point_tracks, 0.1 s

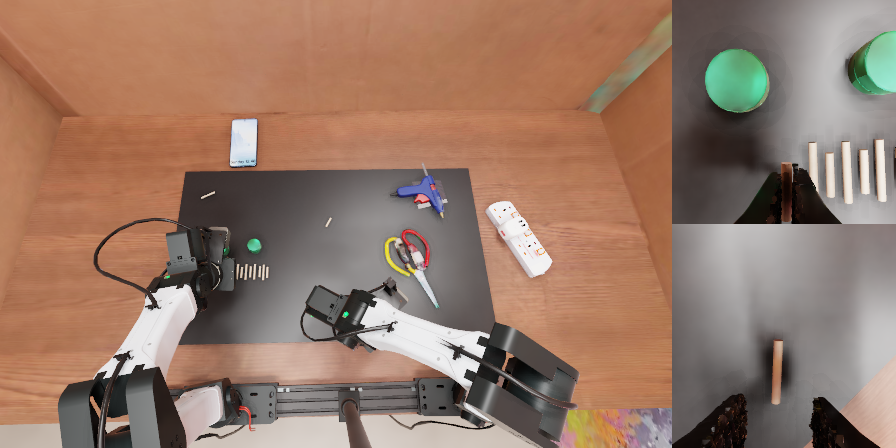R 69 217 787, 16 25 96, 67 68 -29, 30. L -258 101 820, 2 -4 100, 100 3 -2, 4. Camera 853, 1 -36 -93
0: (362.1, 322.1, 0.672)
1: (359.1, 312.7, 0.794)
2: (374.6, 329.6, 0.780)
10: (205.1, 277.2, 0.701)
11: (230.4, 267.5, 0.820)
12: (220.3, 267.2, 0.821)

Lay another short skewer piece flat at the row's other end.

0: (364.9, 320.1, 0.689)
1: (362.0, 310.9, 0.811)
2: (376.4, 328.2, 0.796)
10: (211.6, 278.8, 0.714)
11: (232.7, 268.7, 0.834)
12: (224.2, 268.8, 0.833)
